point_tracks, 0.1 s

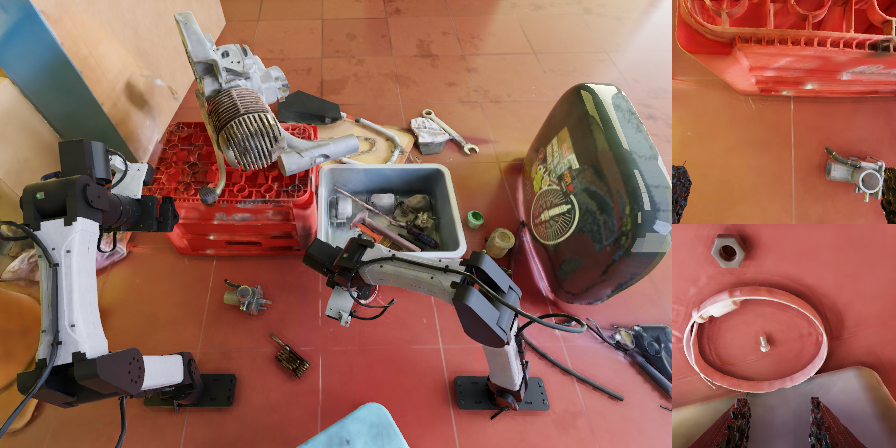R 41 147 934, 8 25 97, -94 -31 15, 30. L -371 -12 754, 4 8 100, 100 -1 -4, 94. Camera 937, -1 -54 -84
0: (350.4, 277.7, 0.818)
1: (361.9, 286.3, 0.930)
2: (342.9, 279.6, 0.937)
10: (114.7, 211.1, 0.634)
11: (180.0, 217.7, 0.751)
12: (124.7, 218.2, 0.756)

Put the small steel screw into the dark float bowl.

0: (350.4, 280.6, 0.839)
1: (363.8, 288.3, 0.950)
2: (345.3, 282.7, 0.959)
